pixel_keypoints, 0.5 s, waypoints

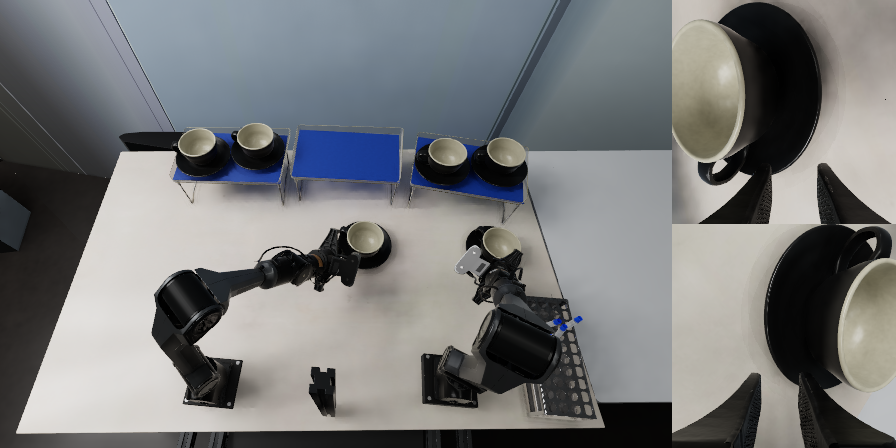R 413 130 974, 27 0 96, 60 -79 -17, 23. L 7 93 996, 41 3 91, -27 96 9, 23. Camera 986, 0 -50 -86

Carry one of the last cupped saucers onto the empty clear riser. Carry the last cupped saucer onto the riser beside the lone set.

R651604524647587518653571514 L481576522500567518506552510
